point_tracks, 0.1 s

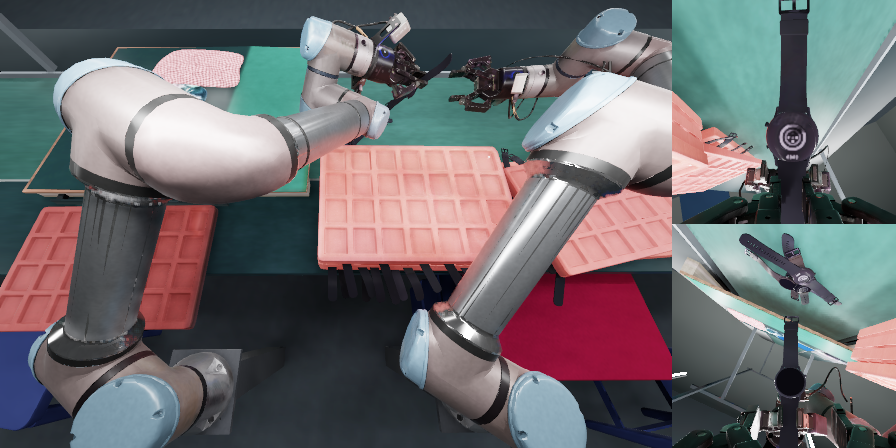R 321 -379 666, -100 0 10, 0 100 0, 62. L 226 -382 638, 91 3 42, 1 -100 4, 18. Camera 649, 0 -40 -91
0: (498.6, 84.1, 0.654)
1: (452.5, 71.6, 0.666)
2: (452.4, 101.2, 0.666)
10: (383.9, 65.9, 0.588)
11: (421.4, 72.5, 0.639)
12: (421.5, 86.6, 0.637)

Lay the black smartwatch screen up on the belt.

0: (498.5, 84.1, 0.654)
1: (452.4, 71.6, 0.666)
2: (452.4, 101.2, 0.666)
10: (384.6, 67.3, 0.590)
11: (424.8, 75.3, 0.631)
12: (424.5, 83.0, 0.631)
